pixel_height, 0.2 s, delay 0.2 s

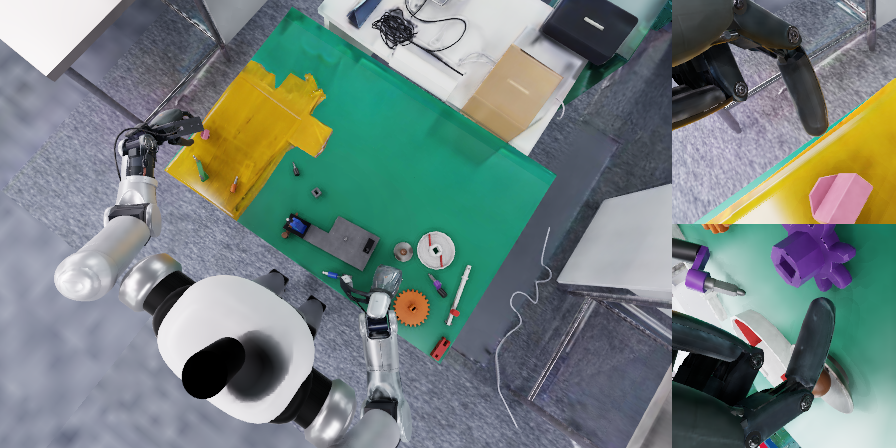R 159 1092 -44, 33 94 -6, 32 -5 95, 41, tips 82 127 66, 56 136 145, 33 96 74, 11 104 76, -12 113 68. L -485 1036 458, 38 92 -1, -20 8 -98, 53, tips 54 -120 102, 2 -147 152, -10 -96 73, -31 -98 75, -50 -97 68. Camera 1117, 1 99 13, 100 -1 0

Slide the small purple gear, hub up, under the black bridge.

R385279018500500500491t496502497i499497499 L193131081500500500505t500500499i500500500
